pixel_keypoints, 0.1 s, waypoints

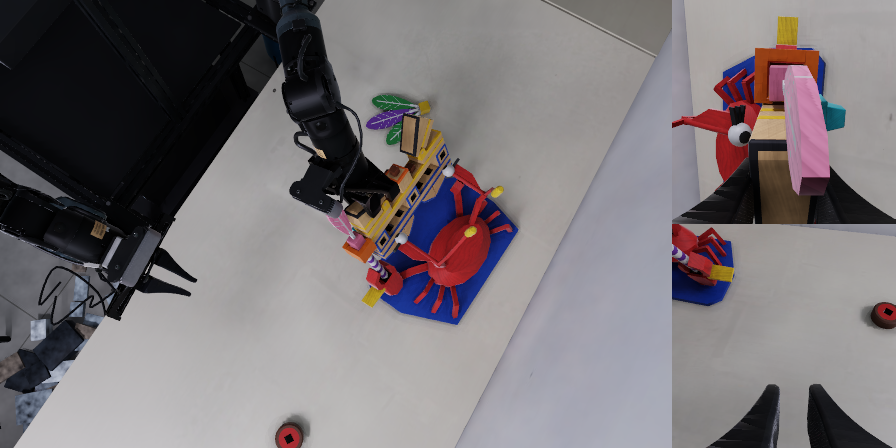R -232 91 734, 72 46 52, -41 88 -22, 15. L 45 -30 766, 33 60 73, -71 -35 61, 31. Camera 964, 0 -21 -98

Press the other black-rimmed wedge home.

R274539498355572500343607499 L509384503525467487534473512
